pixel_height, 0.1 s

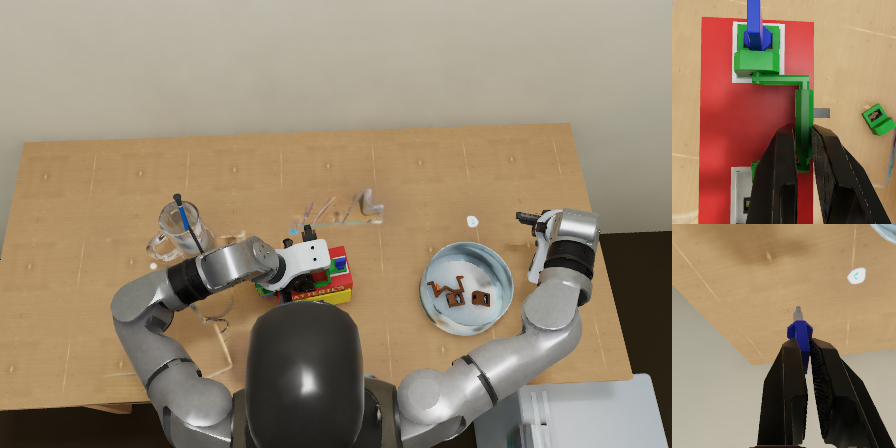R 364 895 370, 8 91 40, -98 -1 21, 6. L -33 923 280, 50 86 5, 22 -7 -97, 9. Camera 1046, 1 92 39, 100 -1 0

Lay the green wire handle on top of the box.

R540230152500500500494 L312283123500500500491
